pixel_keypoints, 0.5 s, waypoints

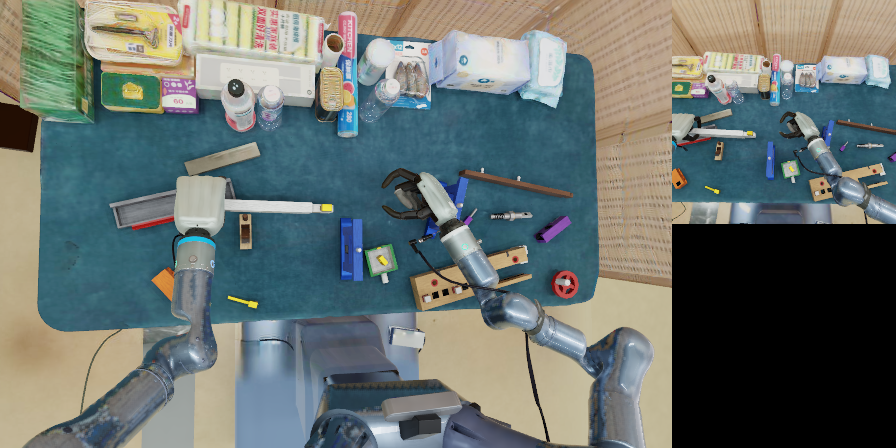R 101 -55 804, -100 0 6, 0 -100 4, 35, tips -19 95 119, -36 122 141, -40 78 98, -55 78 85, -68 79 71. L -222 -36 766, 5 3 100, 3 -100 3, 20, tips -7 99 113, 12 115 145, 17 79 86, 33 80 75, 51 81 70. Camera 948, 20 -4 -98

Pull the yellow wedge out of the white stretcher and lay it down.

R608459500549477500549442500t500500499i500499500 L408452582425454569425468570t500500500i500499500
